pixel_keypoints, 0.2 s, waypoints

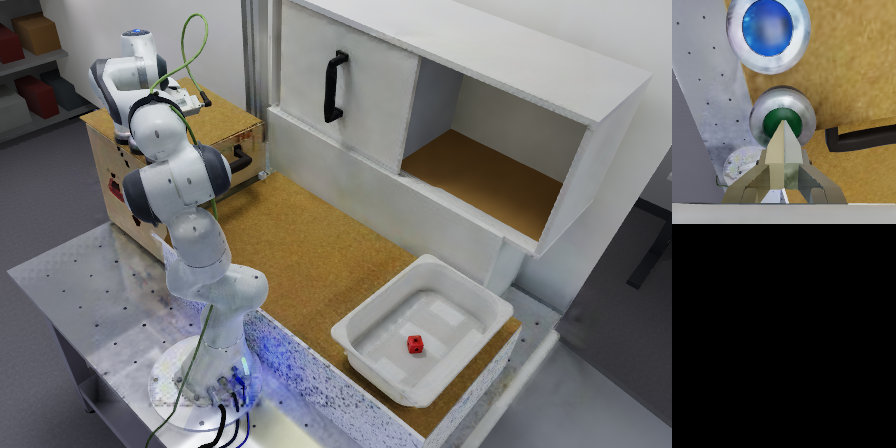R -514 -222 1618, -6 75 65, 79 -37 49, 0. Camera 1177, 6 -76 -65

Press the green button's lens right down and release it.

R315329500319386500325383500
